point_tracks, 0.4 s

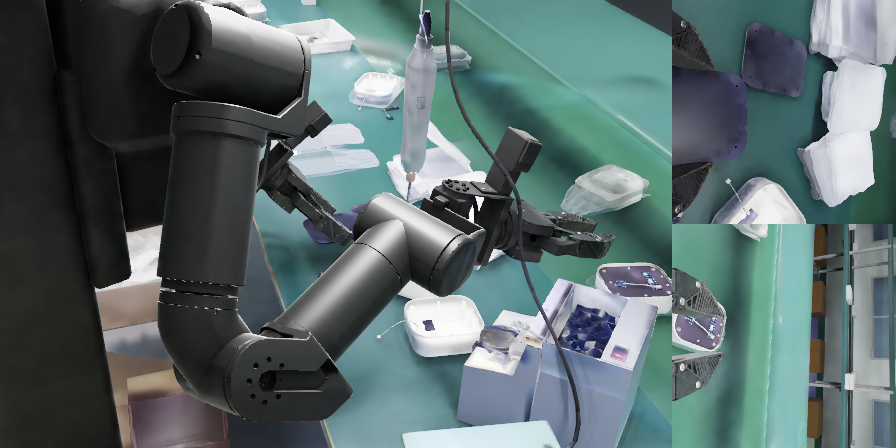R 352 19 1133, 88 7 47, 38 48 -79, 34. L 8 6 1367, 64 51 58, 35 48 -81, 83. Camera 754, 0 -86 -51
0: (529.2, 231.8, 1.076)
1: (585.9, 228.4, 1.154)
2: (611.3, 248.2, 1.111)
10: (291.1, 188.2, 1.298)
11: (352.2, 243.4, 1.326)
12: (329.9, 212.7, 1.408)

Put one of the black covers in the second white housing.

0: (529.1, 231.9, 1.076)
1: (586.1, 228.6, 1.154)
2: (611.1, 248.1, 1.111)
10: (306.2, 180.2, 1.296)
11: (361.8, 241.6, 1.307)
12: (356.6, 212.5, 1.384)
